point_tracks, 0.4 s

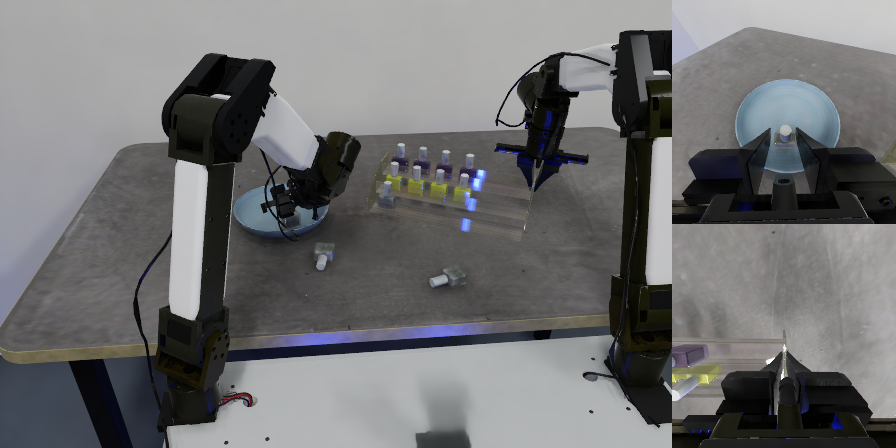R 393 -75 1055, 7 74 67, 93 20 -32, 4. L -90 -40 1031, -42 16 89, 85 -28 45, 34. Camera 581, -1 -85 -53
0: (544.9, 135.0, 0.974)
1: (527.2, 185.1, 1.059)
2: (539.7, 187.3, 1.051)
10: (313.4, 190.1, 0.924)
11: (301.8, 199.9, 1.043)
12: (277.4, 207.2, 1.019)

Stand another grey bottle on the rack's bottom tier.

0: (544.9, 135.0, 0.974)
1: (528.2, 185.3, 1.058)
2: (538.7, 187.0, 1.052)
10: (313.0, 190.3, 0.930)
11: (296.0, 202.0, 1.044)
12: (284.4, 205.5, 1.032)
